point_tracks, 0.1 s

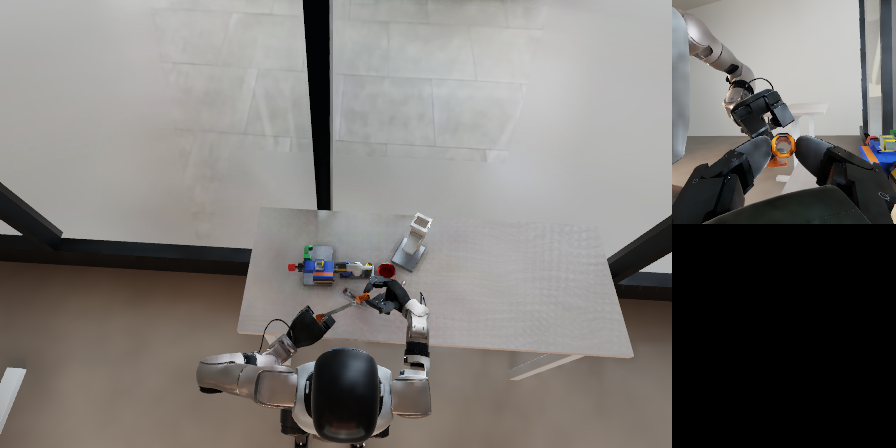R 85 205 1136, -95 7 -31, -24 -81 54, 18, tips -11 70 127, -11 96 125, -47 42 59. L -46 280 1154, 26 -5 97, 86 -44 -25, 15, tips 5 73 123, 6 94 129, 45 42 56. Camera 1254, 1 -48 -88
0: (404.5, 291.8, 1.173)
1: (368.1, 303.3, 1.126)
2: (364.4, 291.1, 1.146)
3: (-0.011, 0.070, 0.127)
4: (-0.011, 0.096, 0.125)
5: (-0.047, 0.042, 0.059)
10: (306.0, 335.8, 1.038)
11: (325.1, 320.2, 1.149)
12: (314.6, 324.8, 1.158)
13: (0.005, 0.073, 0.123)
14: (0.006, 0.094, 0.129)
15: (0.045, 0.042, 0.056)

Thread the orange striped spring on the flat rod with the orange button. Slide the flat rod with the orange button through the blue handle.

0: (404.1, 292.8, 1.174)
1: (367.1, 300.9, 1.129)
2: (365.1, 294.4, 1.140)
4: (-0.011, 0.097, 0.125)
10: (306.0, 335.7, 1.038)
11: (322.9, 321.2, 1.151)
12: (316.9, 323.9, 1.156)
14: (0.006, 0.095, 0.129)
